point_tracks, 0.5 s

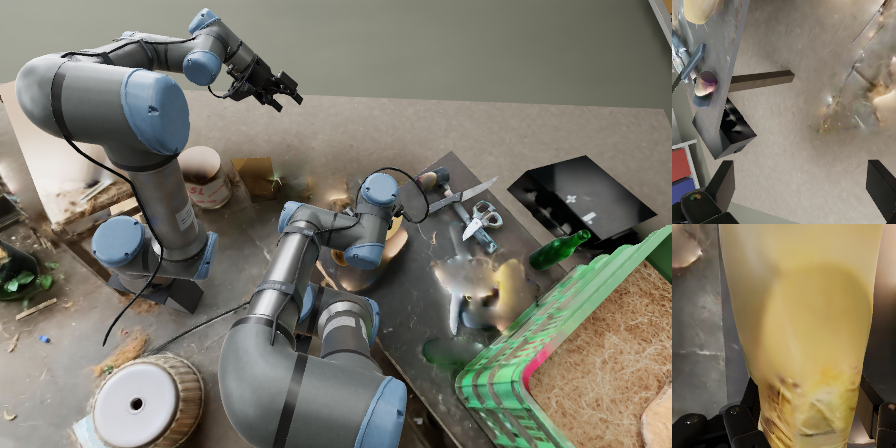R 61 45 1098, -10 38 92, 65 72 -23, 62. L -128 -339 1137, 63 47 62, -71 3 70, 87. Camera 1086, 10 -38 -92
0: (365.1, 224.0, 0.988)
1: (348.2, 229.7, 1.108)
2: (367.6, 251.1, 1.089)
10: (260.4, 77.3, 1.063)
11: (280.2, 110.8, 1.175)
12: (303.6, 101.8, 1.099)

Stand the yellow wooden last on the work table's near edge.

0: (365.6, 226.0, 1.012)
1: (351.9, 239.3, 1.123)
2: (361.8, 249.9, 1.113)
10: (260.4, 77.4, 1.063)
11: (280.2, 110.9, 1.175)
12: (303.7, 101.9, 1.099)
